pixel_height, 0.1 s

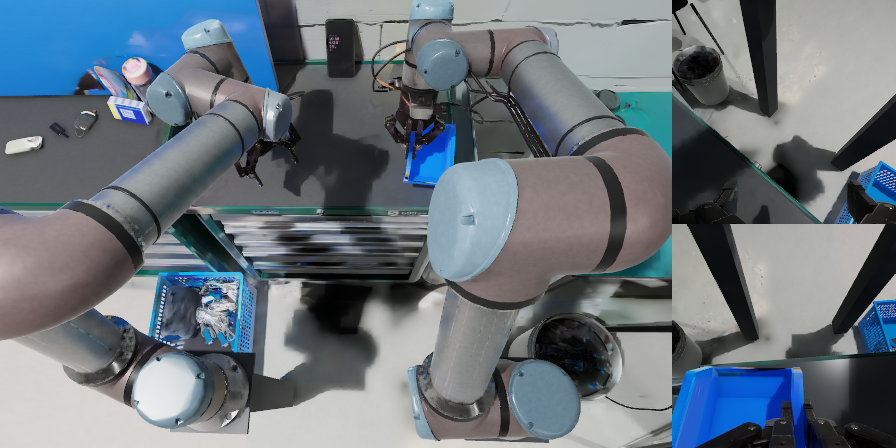R 131 828 517, -4 93 -37, -99 0 11, 10. L -164 794 451, 27 89 -37, -80 0 -60, 87. Camera 954, -4 92 38, 100 5 0

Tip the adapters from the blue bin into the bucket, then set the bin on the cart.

R380149082481492501490 L278173160500500500501
